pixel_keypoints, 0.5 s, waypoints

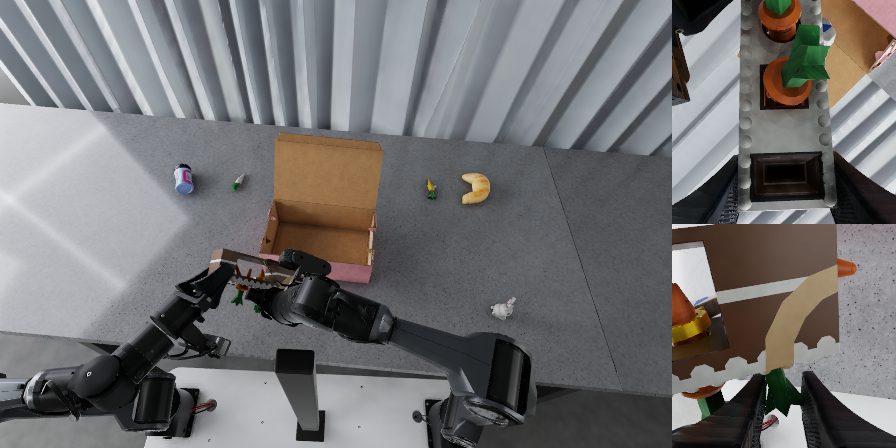R -117 160 706, -42 23 88, 87 39 32, 20. L -206 86 650, 53 -63 57, -65 14 75, 46. Camera 834, 3 -56 -83

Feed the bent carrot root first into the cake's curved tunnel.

R463619485436617491446622483 L333650537376573521381570578
